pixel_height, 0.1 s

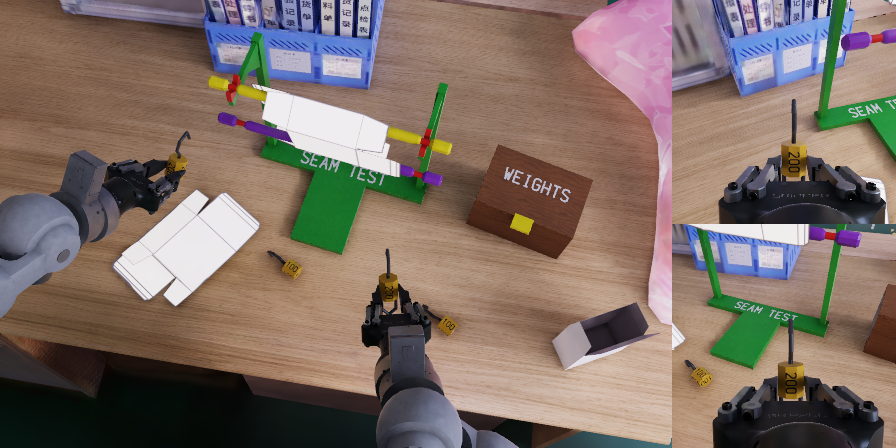R 76 1043 335, -4 63 78, 100 -1 6, 27. L -249 1036 527, 38 66 65, 85 2 -52, 27. Camera 1163, 0 92 39, 100 0 0

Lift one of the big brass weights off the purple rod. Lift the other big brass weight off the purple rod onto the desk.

R388293118492497499473 L168165124493503504473
